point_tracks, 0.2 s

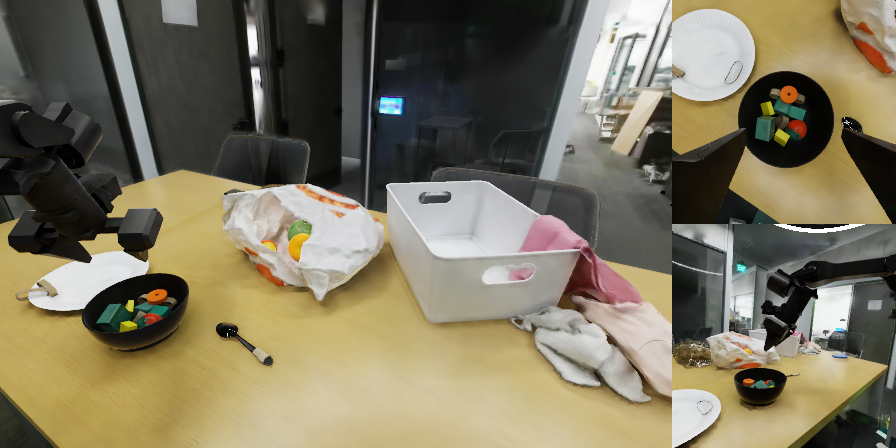R -354 52 529, -2 62 79, 100 -2 5, 86. Camera 455, 0 -90 -44
0: (68.4, 207.7, 0.434)
1: (80.3, 257.6, 0.527)
2: (148.3, 255.9, 0.531)

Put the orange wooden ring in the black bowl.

done
